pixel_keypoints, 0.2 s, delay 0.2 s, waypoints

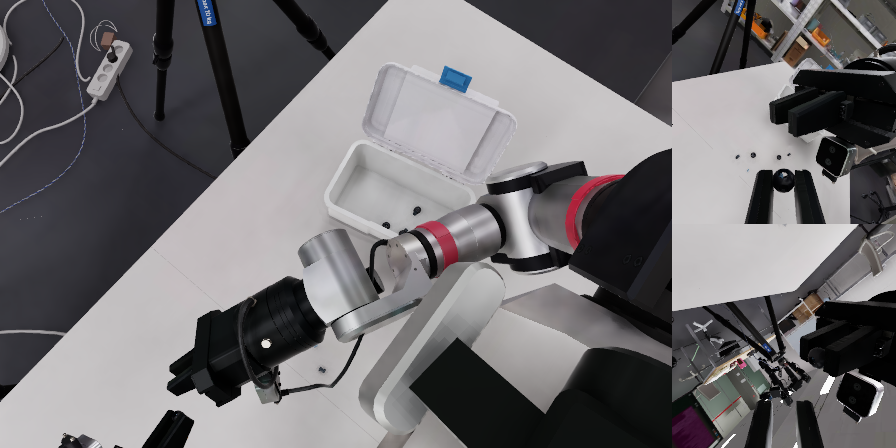R -198 191 617, -85 49 19, 15 57 -81, 16. L -200 254 620, 36 -75 56, 79 -8 -61, 14. Camera 940, 0 -31 -95

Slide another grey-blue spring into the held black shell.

R422658502345703504341742498 L286904500347802506338798492
